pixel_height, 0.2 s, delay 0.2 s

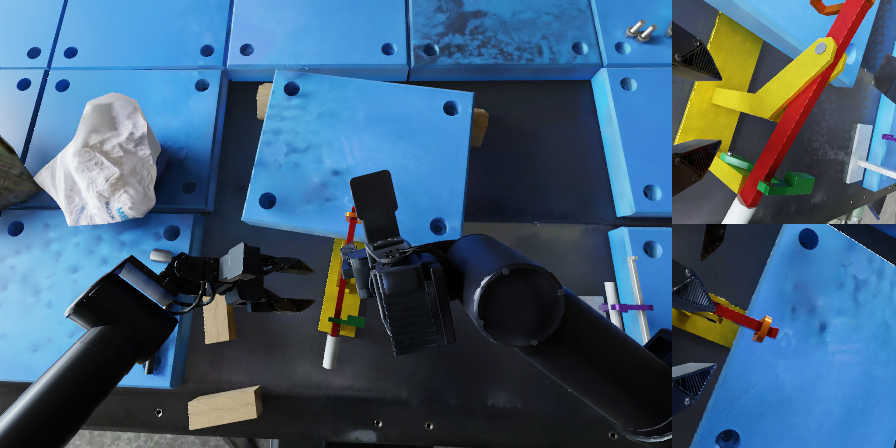R 36 572 104, -7 92 38, 98 -1 22, 48. L -82 690 42, 76 65 -4, 8 -15 -99, 54. Camera 764, -4 97 24, 100 4 0

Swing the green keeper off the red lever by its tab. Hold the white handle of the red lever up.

R384277201497443497501 L289318097470455489501
